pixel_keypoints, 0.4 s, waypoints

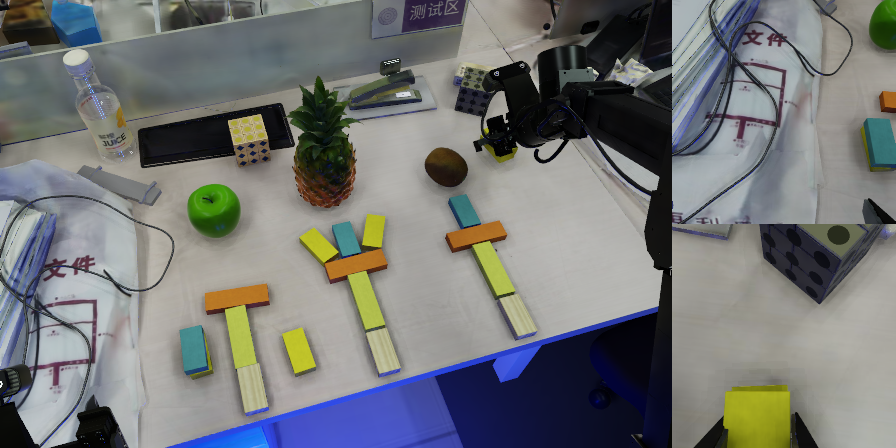R 268 -143 931, -24 1 97, 92 -32 23, 29. L -286 190 547, -22 -31 92, 96 -22 16, 87. Camera 720, 0 -58 -82

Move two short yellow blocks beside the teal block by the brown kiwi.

R678426430647427450670431436 L169897500267767501150814499
